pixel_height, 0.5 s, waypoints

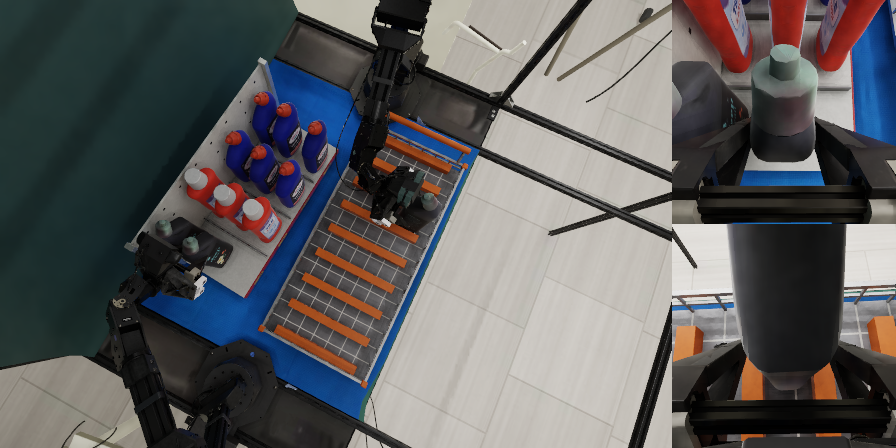R 192 897 221, 66 65 -36, -49 1 -87, 62. L -323 824 103, 34 74 58, 87 -1 -50, 41. Camera 1029, 0 98 21, 100 0 0

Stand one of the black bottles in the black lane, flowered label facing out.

R411212132500500500443 L196254203500500500519
